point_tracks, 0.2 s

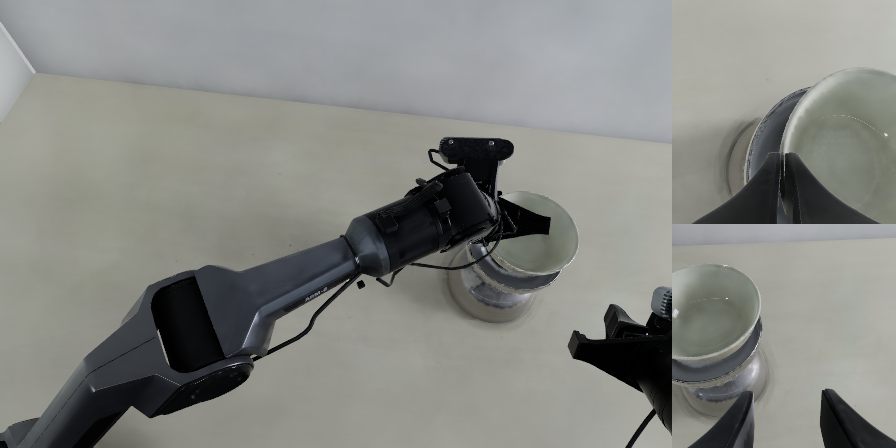R 318 103 500, 17 -38 91, 98 19 -11, 35. L 200 -8 638, 42 3 91, 90 14 -41, 2. Camera 728, 0 -50 -86
0: (694.2, 403.5, 0.391)
1: (608.6, 316.1, 0.503)
2: (663.1, 327.1, 0.497)
10: (470.0, 214.1, 0.529)
11: (492.5, 219.2, 0.633)
12: (475.6, 216.9, 0.642)

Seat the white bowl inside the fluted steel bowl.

0: (694.3, 403.3, 0.391)
1: (608.1, 315.8, 0.503)
2: (663.7, 327.1, 0.497)
10: (470.5, 213.8, 0.526)
11: (492.3, 217.8, 0.631)
12: (477.0, 215.7, 0.639)
